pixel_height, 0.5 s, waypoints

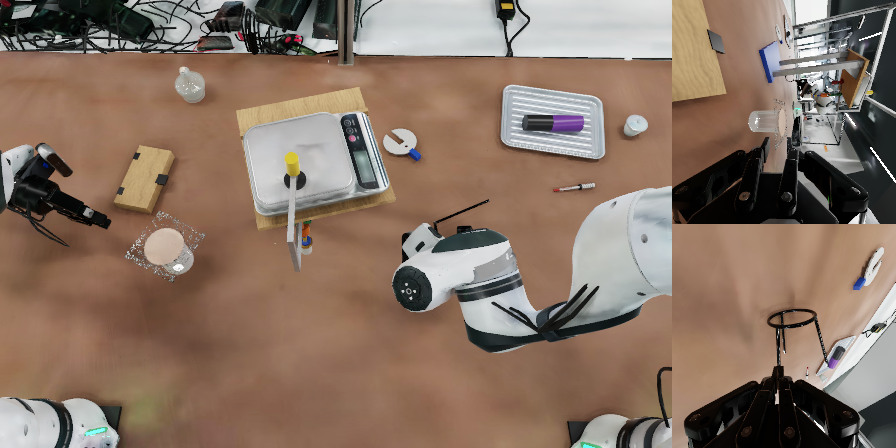R 285 934 363, 51 74 45, -5 -50 87, 5. L -499 898 423, 92 21 -33, 18 -98 -12, 31. Camera 1023, -1 91 42, 100 1 0

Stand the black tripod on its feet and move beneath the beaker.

R473254081498500501495 L104227129493482484499
